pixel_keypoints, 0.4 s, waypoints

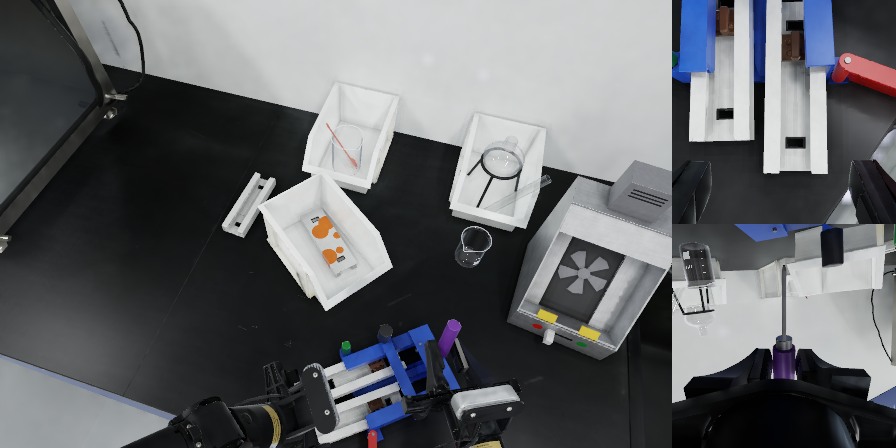R 154 178 636, -18 -77 61, -98 9 -19, 18. L -33 283 650, 45 28 85, 33 83 -45, 67. Camera 790, 1 -54 -84

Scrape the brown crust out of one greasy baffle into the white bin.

R638820500613684497601688503 L430812521487851512466760520
